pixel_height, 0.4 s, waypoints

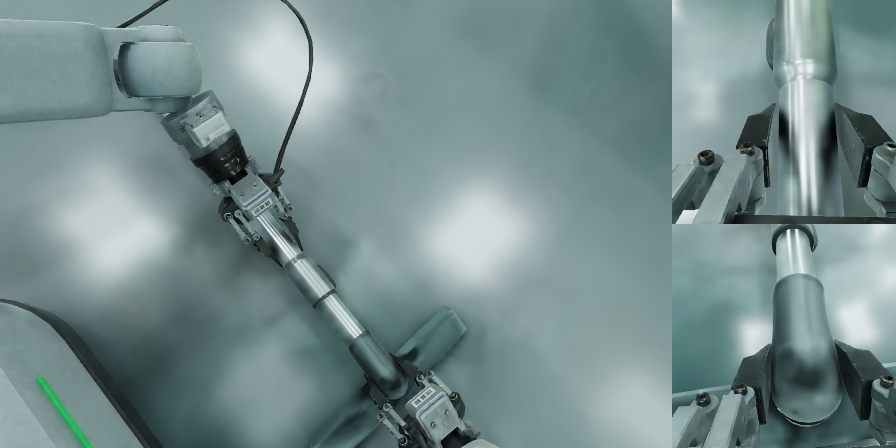R 63 709 6, -50 61 61, 78 1 63, 42. L -67 722 168, 47 64 -60, -78 -2 -63, 36. Camera 768, 0 96 28, 100 0 0

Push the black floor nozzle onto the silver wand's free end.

R381369060501500500530 L289254046500501500534
